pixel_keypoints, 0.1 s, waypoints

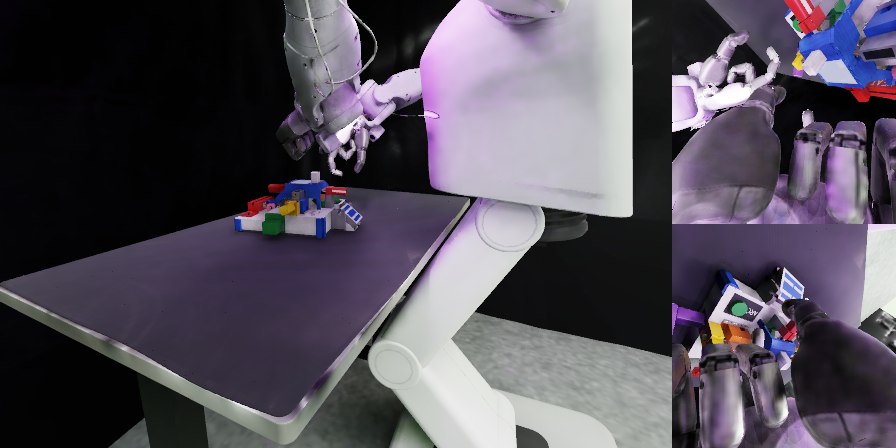R 35 -146 956, 14 98 -10, 94 -17 -29, 36, tips -41 -72 200, -37 -115 199, -18 -75 99, 1 -78 90, 19 -87 80. L -58 -177 835, 20 50 84, -96 -5 26, 35, tips -46 74 198, -44 118 198, -17 75 101, 3 76 93, 21 82 84. Camera 243, 0 -97 -26

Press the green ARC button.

R506356498502422500523414497t500499500i500501500 L461333497464390498488390495t500501500i500499500m500500500r500500500
